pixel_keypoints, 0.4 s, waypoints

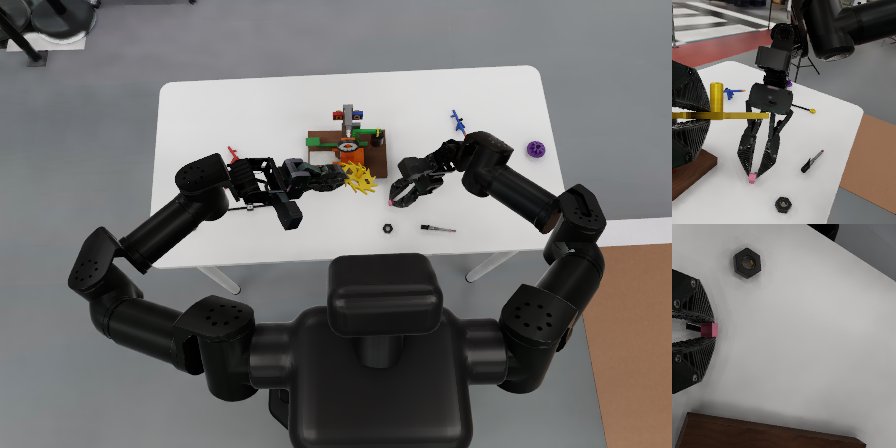R 165 -66 1309, -51 43 75, -35 -90 27, 12. L 20 -111 1112, 83 -8 55, -39 62 68, 6. Camera 1250, -1 -30 -95

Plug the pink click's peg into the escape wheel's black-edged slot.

R585433493559469495556460492 L465433500507435498509428502
